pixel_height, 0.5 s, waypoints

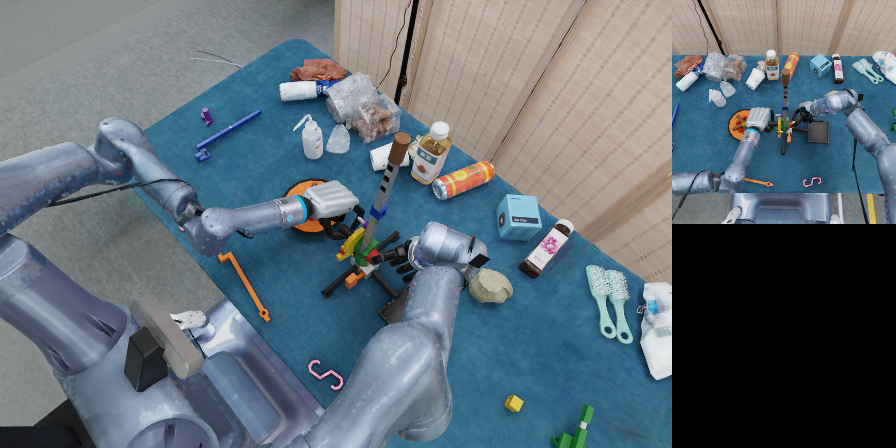R 86 759 312, -85 50 19, 52 71 48, 29, tips -8 95 117, -22 122 143, -24 79 88, -41 80 80, -57 82 66. L 25 760 374, 36 86 -37, 76 -4 64, 21, tips -1 98 117, 19 118 148, 19 78 80, 37 82 73, 54 83 64. Camera 850, 0 89 46, 100 0 0

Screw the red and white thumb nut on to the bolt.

R376260090499500501511t500500500i500501500r500500500 L347233090499499499479t500499501i500499500
